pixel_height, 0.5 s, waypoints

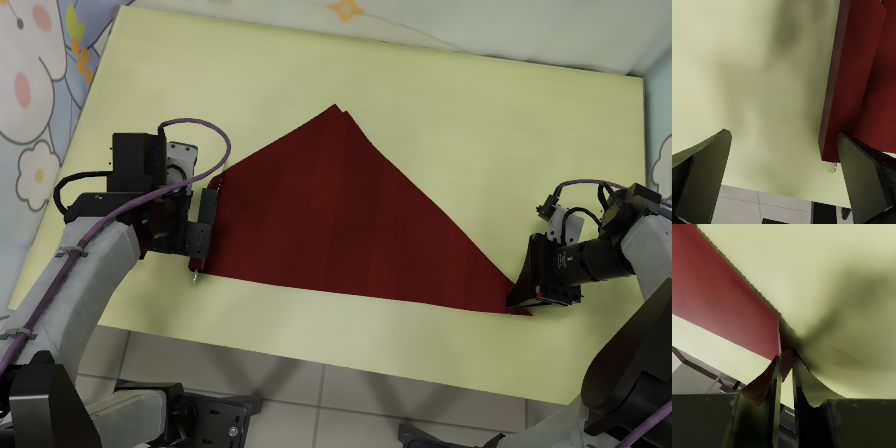R 284 786 131, -45 89 2, 88 45 -14, 9. L -262 750 221, -11 94 34, 98 17 -13, 87. Camera 802, 0 95 31, 100 0 0

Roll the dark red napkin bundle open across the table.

R519297016502499496491 L184240058500499500500
